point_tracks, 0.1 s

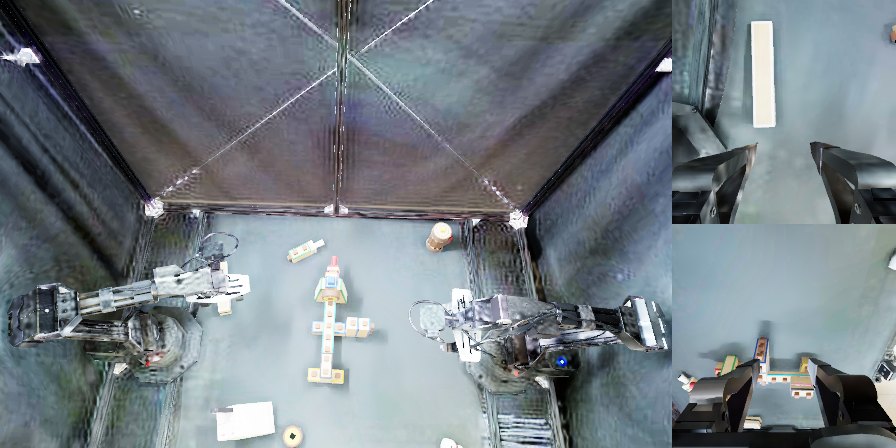R 248 249 978, -31 42 85, -2 89 -45, 47. L -288 190 1128, -4 29 96, 99 -14 9, 47. Camera 1246, 2 -44 -90
0: (476.1, 321.8, 0.876)
1: (443.8, 319.1, 0.993)
2: (446.6, 348.8, 0.963)
10: (216.0, 290.2, 1.014)
11: (239.0, 294.6, 1.131)
12: (213.4, 298.6, 1.125)

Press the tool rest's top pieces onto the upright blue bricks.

0: (476.2, 321.9, 0.876)
1: (443.8, 319.0, 0.993)
2: (446.7, 349.1, 0.963)
10: (208.6, 295.0, 1.056)
11: (231.3, 297.7, 1.175)
12: (206.1, 302.2, 1.168)
